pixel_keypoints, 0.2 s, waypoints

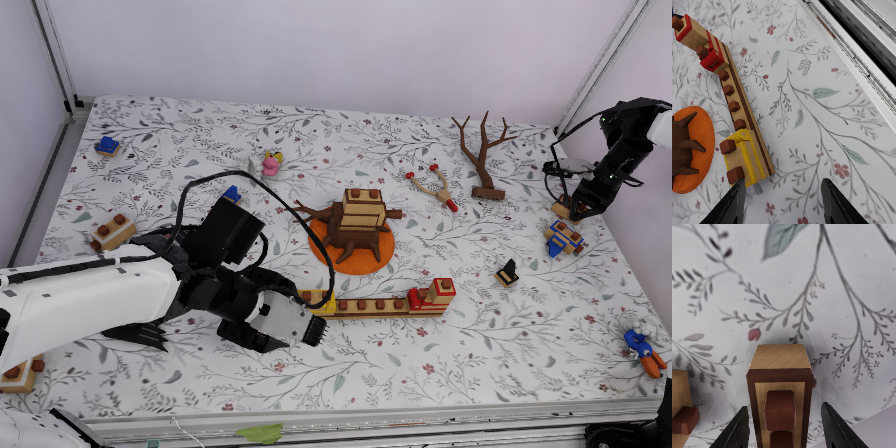R 523 -32 1005, -16 62 77, 61 -56 57, 53. L -67 143 670, 55 45 70, -38 89 -27, 53. Camera 699, 15 -62 -77

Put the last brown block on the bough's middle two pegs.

R772426507733499504744470508 L395606499444682501463615499
